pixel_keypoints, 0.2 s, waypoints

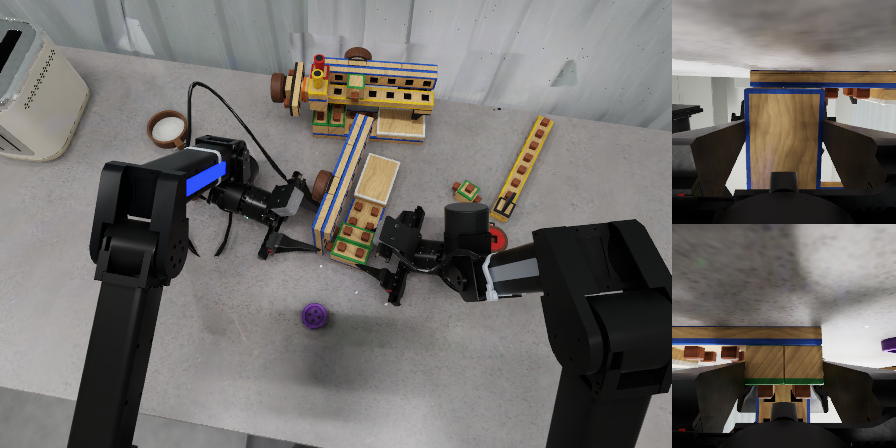R 57 46 758, -82 -8 56, -32 88 -35, 63. L -28 13 758, 91 39 12, 33 -87 36, 63. Camera 757, 0 -37 -93

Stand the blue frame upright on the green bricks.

R596551500536522491528555510 L423473498490497489482529509
